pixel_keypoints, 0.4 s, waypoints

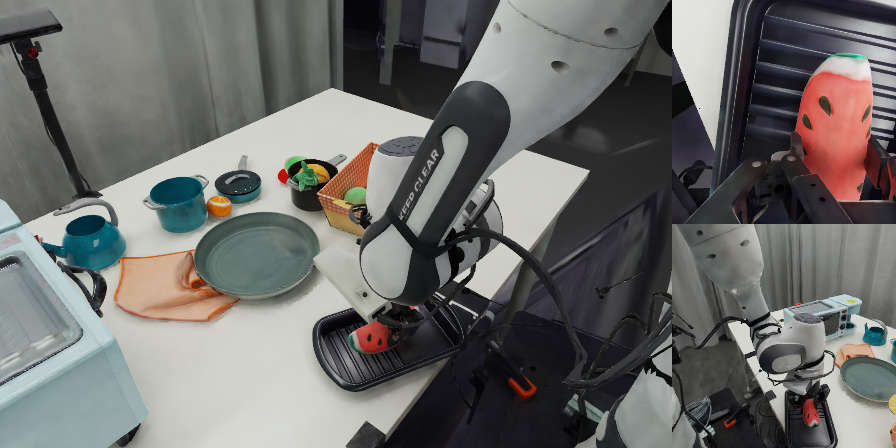R 79 177 762, -2 80 61, -55 -51 66, 46. Camera 642, 0 -79 -61

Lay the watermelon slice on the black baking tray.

R553580501565686489531632511
